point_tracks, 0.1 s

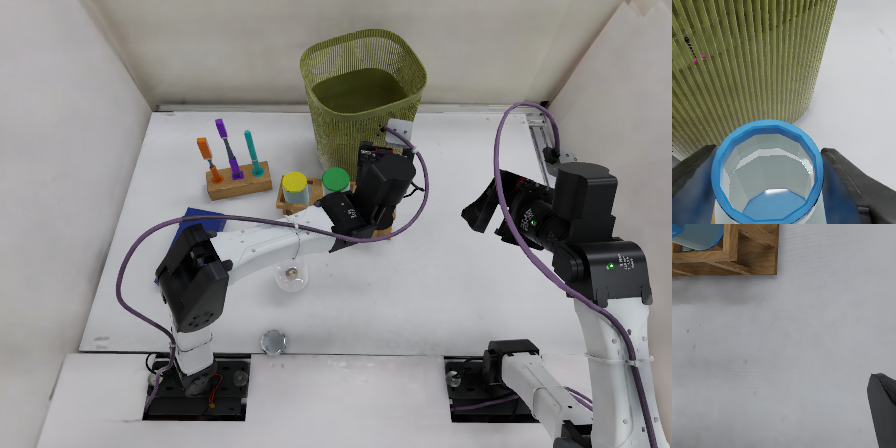R 263 -13 744, -23 -38 90, 91 24 33, 86. L 97 -126 865, 17 -73 66, 99 15 -8, 42. Camera 940, -1 -50 -87
0: (533.5, 246.3, 0.636)
1: (464.2, 208.4, 0.726)
2: (513.0, 223.8, 0.761)
10: (378.3, 203.1, 0.786)
11: (399.8, 163.3, 0.862)
12: (369.0, 159.1, 0.868)

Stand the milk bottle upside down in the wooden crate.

0: (534.4, 236.8, 0.621)
1: (468.8, 184.7, 0.695)
2: (509.7, 209.6, 0.744)
10: (382.2, 186.9, 0.725)
11: (400.8, 135.8, 0.785)
12: (375.5, 139.0, 0.801)
